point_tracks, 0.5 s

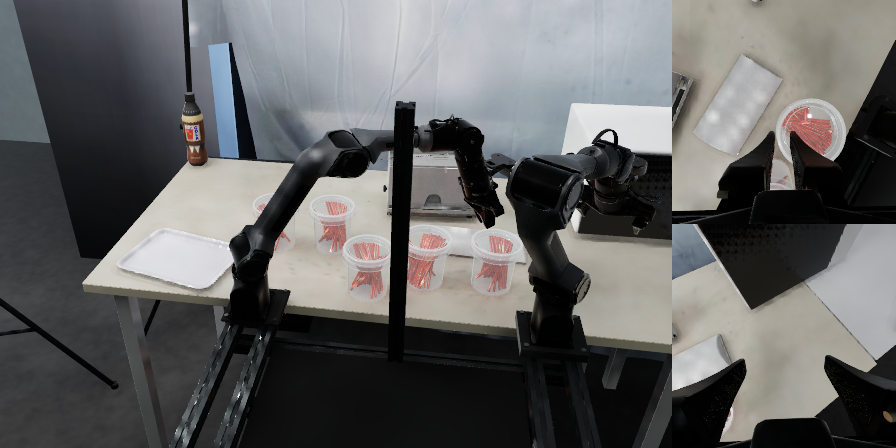R 574 -12 1265, 38 47 80, 76 34 -56, 100. L 335 -11 1349, 33 76 56, 30 47 -83, 20. Camera 836, 0 -86 -52
0: (610.4, 188.6, 1.169)
1: (583.0, 209.0, 1.298)
2: (641.2, 228.0, 1.231)
10: (475.6, 175.8, 1.282)
11: (491.3, 223.4, 1.332)
12: (482.2, 215.0, 1.365)

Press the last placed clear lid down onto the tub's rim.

0: (610.6, 188.6, 1.169)
1: (583.1, 209.0, 1.298)
2: (641.4, 228.0, 1.231)
10: (487.2, 186.8, 1.246)
11: (502.1, 235.6, 1.297)
12: (492.6, 226.5, 1.330)
